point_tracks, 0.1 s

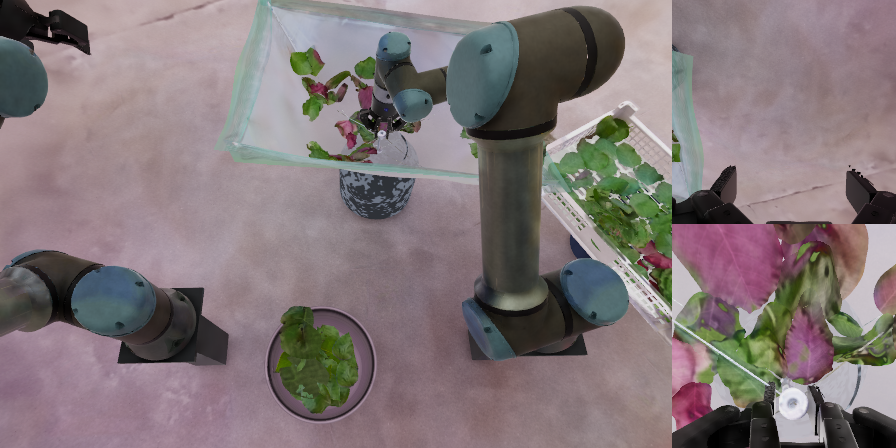R 132 -260 1191, 2 42 91, 100 6 -5, 28. L -459 -292 688, -1 -5 100, -100 5 -1, 88. Camera 1299, -1 -42 -91
0: (385.8, 105.6, 1.082)
1: (373.4, 133.4, 1.192)
2: (390.3, 134.2, 1.190)
10: (3.1, 15.7, 0.568)
11: (27.6, 50.0, 0.687)
12: (92.6, 47.2, 0.689)

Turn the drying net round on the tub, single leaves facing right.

0: (385.7, 105.7, 1.083)
1: (371.4, 133.4, 1.193)
2: (392.3, 134.4, 1.190)
10: (3.0, 15.6, 0.568)
11: (27.5, 50.0, 0.687)
12: (92.6, 47.1, 0.689)
